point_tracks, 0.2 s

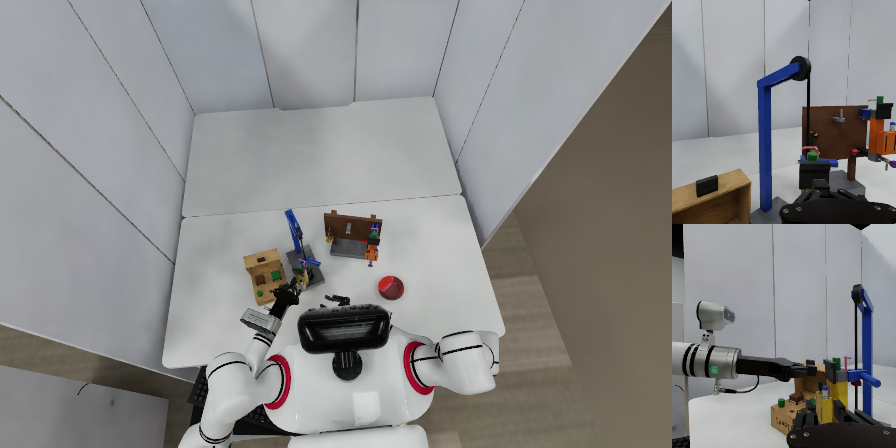R -31 254 1195, -89 -38 24, 45 -78 43, 26. L -138 191 1214, 37 -74 56, 93 32 -20, 0. Camera 1326, -2 -50 -87
0: (360.1, 319.1, 1.166)
1: (323.1, 308.8, 1.185)
2: (329.6, 296.5, 1.205)
10: (277.0, 314.1, 1.147)
11: (296.6, 283.1, 1.212)
12: (291.1, 281.0, 1.216)

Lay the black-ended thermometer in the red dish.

0: (359.9, 319.8, 1.166)
1: (322.8, 309.6, 1.185)
2: (329.4, 297.1, 1.205)
10: (275.9, 315.6, 1.158)
11: (298.1, 285.7, 1.221)
12: (287.4, 281.7, 1.229)
